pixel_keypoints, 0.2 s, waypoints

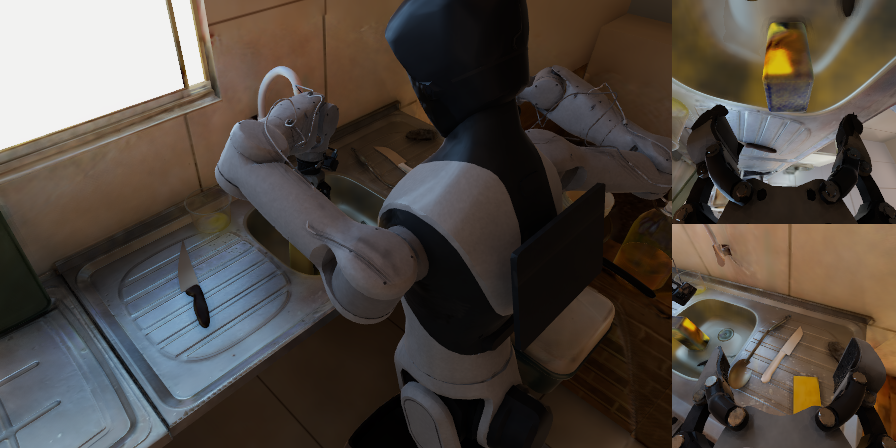R 313 -355 1347, -88 -7 46, 41 -60 69, 120. L -73 -34 1248, -8 84 53, 88 31 -36, 110. Camera 1000, 0 -76 -65

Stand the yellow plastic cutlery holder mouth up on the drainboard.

L474420503493494503452473502
